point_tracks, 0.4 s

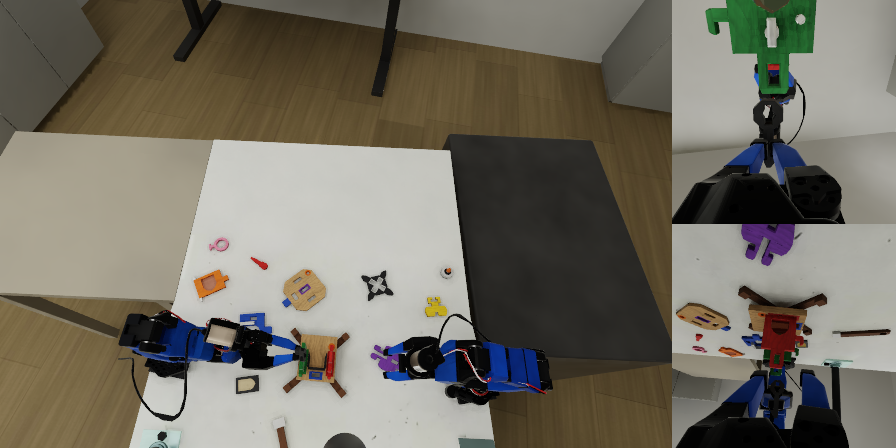R 100 253 638, -76 24 60, -3 92 -40, 30. L -76 220 641, 98 -2 -17, 6 -88 47, 7. Camera 824, 2 -47 -88
0: (455.5, 364.0, 0.566)
1: (390.8, 349.3, 0.647)
2: (391.7, 378.8, 0.628)
10: (232.3, 343.2, 0.662)
11: (294.9, 337.9, 0.647)
12: (293.1, 353.1, 0.635)

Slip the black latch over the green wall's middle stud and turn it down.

0: (454.6, 363.9, 0.565)
1: (390.1, 349.2, 0.648)
2: (390.9, 378.8, 0.628)
10: (222.1, 340.4, 0.648)
11: (287.7, 338.3, 0.648)
12: (286.4, 349.7, 0.639)
